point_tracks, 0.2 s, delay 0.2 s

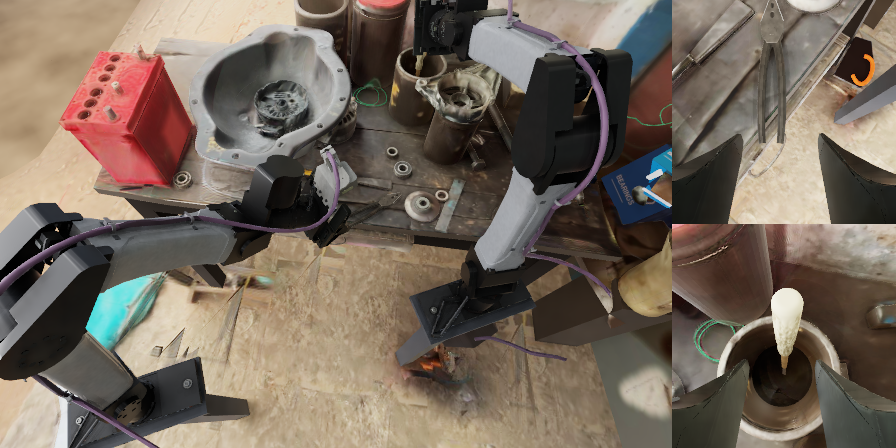R 197 -390 782, -8 -52 85, 100 -8 4, 49. L 5 -16 715, 75 -15 65, 50 77 -40, 56. Camera 702, 0 -46 -89
0: (446.5, 48.8, 0.680)
1: (411.8, 43.7, 0.781)
2: (443.6, 41.8, 0.784)
10: (287.7, 225.4, 0.637)
11: (348.5, 231.1, 0.700)
12: (329.1, 201.7, 0.730)

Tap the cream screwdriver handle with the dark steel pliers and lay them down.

0: (450.1, 43.2, 0.662)
1: (414.1, 36.3, 0.760)
2: (447.1, 34.4, 0.763)
10: (287.6, 225.4, 0.638)
11: (348.5, 231.2, 0.700)
12: (329.1, 201.7, 0.731)
